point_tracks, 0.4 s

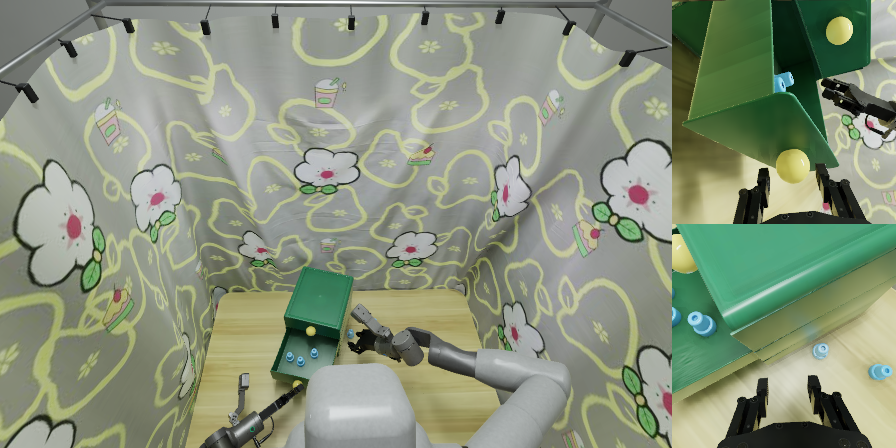R 63 386 1144, -52 19 83, 65 -55 53, 38. L -121 519 1073, 73 -32 60, 35 -58 -74, 45. Camera 1257, 1 -68 -73
0: (377.3, 343.2, 1.044)
1: (349.6, 345.8, 1.129)
2: (360.3, 333.2, 1.159)
10: (264.4, 414.9, 1.002)
11: (300.1, 387.4, 1.049)
12: (294.6, 392.1, 1.097)

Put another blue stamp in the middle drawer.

0: (386.6, 331.6, 1.095)
1: (359.5, 335.1, 1.180)
2: (369.6, 323.1, 1.210)
10: (264.4, 414.9, 1.002)
11: (300.1, 387.3, 1.049)
12: (294.6, 392.0, 1.098)
